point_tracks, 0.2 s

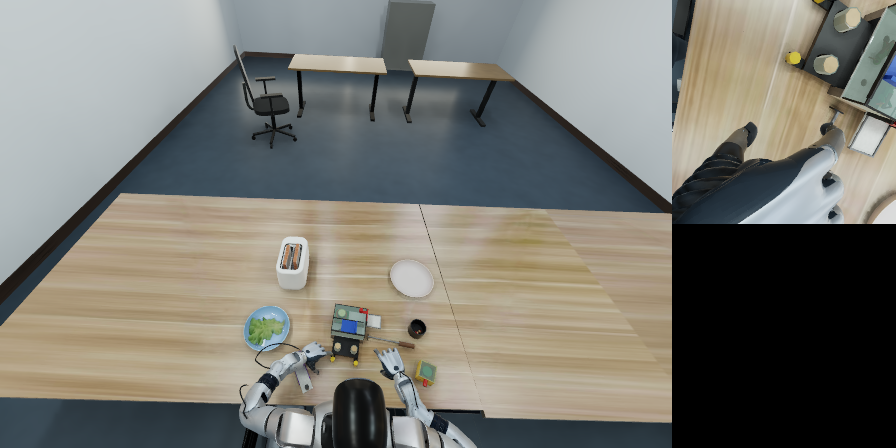R 165 506 930, -21 49 85, -26 -86 43, 57, tips 12 65 137, 13 137 134, -5 80 89, -20 82 88, -33 86 82. L -54 560 1018, 33 83 44, 68 -53 51, 71, tips -11 58 136, -15 147 129, 7 81 87, 20 83 85, 34 87 79. Camera 1147, 3 -68 -74
0: (394.0, 360.8, 0.828)
1: (384.5, 373.5, 0.914)
2: (377.4, 350.6, 0.947)
3: (0.012, 0.065, 0.137)
4: (0.013, 0.137, 0.134)
5: (-0.005, 0.080, 0.089)
6: (-0.020, 0.082, 0.088)
7: (-0.033, 0.086, 0.082)
10: (311.5, 344.7, 0.965)
11: (330.4, 354.4, 1.041)
12: (314.5, 372.8, 0.995)
13: (-0.011, 0.058, 0.136)
14: (-0.015, 0.147, 0.129)
15: (0.007, 0.081, 0.087)
16: (0.020, 0.083, 0.085)
17: (0.034, 0.087, 0.079)

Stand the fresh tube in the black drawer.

0: (394.2, 360.9, 0.829)
1: (385.3, 374.1, 0.913)
2: (377.8, 350.2, 0.948)
10: (311.6, 344.7, 0.965)
11: (330.5, 354.3, 1.041)
12: (314.4, 372.9, 0.995)
